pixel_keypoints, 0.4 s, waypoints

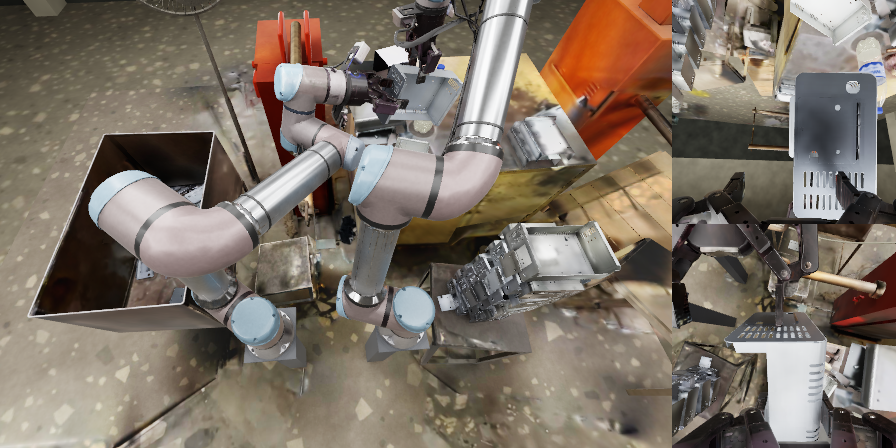R 220 -412 809, 2 51 86, -32 -81 49, 51. L 166 -341 769, 91 -11 40, -31 -81 49, 87. Camera 1013, 0 -50 -87

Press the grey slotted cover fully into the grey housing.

R590206500582282512577272488 L520299495552286498570326493
